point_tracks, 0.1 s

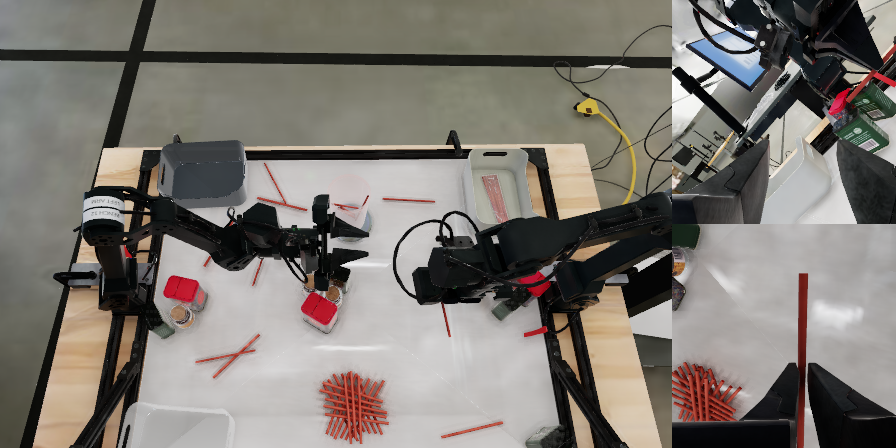R 200 135 922, -28 41 87, 95 0 31, 4. L 49 37 923, 100 2 -6, 1 91 42, 34. Camera 1049, -1 -42 -91
0: (478.2, 276.2, 0.818)
1: (438.1, 297.3, 0.918)
2: (449.4, 296.7, 0.925)
10: (298.2, 242.7, 0.929)
11: (362.2, 256.9, 0.934)
12: (362.6, 231.1, 0.911)

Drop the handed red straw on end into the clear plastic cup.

0: (473.8, 265.7, 0.809)
1: (431.5, 287.6, 0.908)
2: (440.9, 287.6, 0.915)
10: (302.5, 252.2, 0.922)
11: (366.8, 265.6, 0.932)
12: (367.6, 241.4, 0.903)
